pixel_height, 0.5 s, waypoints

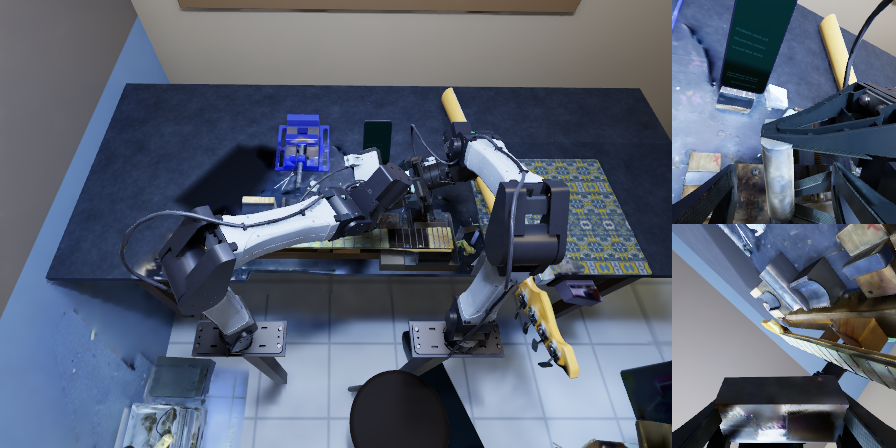R 132 697 485, -89 46 0, 34 65 -68, 62. L 117 672 472, 33 58 75, 87 -49 -1, 59. Camera 873, 1 87 49, 100 -1 0

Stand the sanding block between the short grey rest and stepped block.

R389189177500500500481 L385189187499501500499
